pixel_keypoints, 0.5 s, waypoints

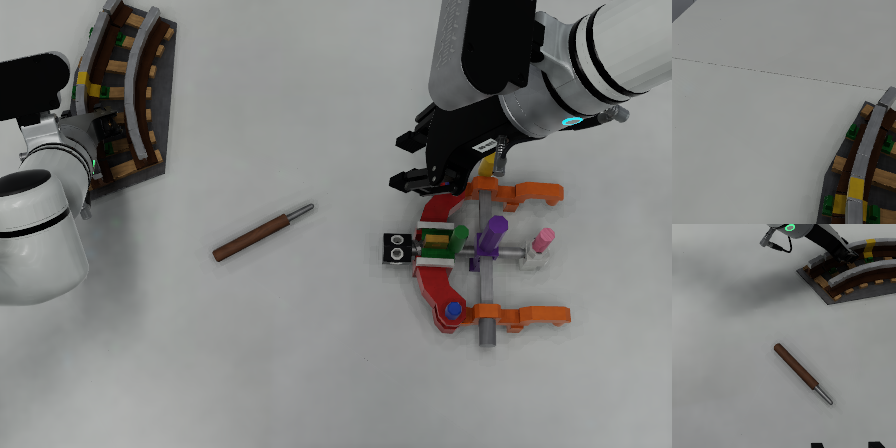R 62 -53 642, -50 24 83, 17 -92 36, 31. L -281 -119 855, -18 -37 91, 97 -23 10, 29. Camera 790, 0 -35 -93

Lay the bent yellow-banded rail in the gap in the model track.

R671327499569449498578361501 L227410430268351440218367439
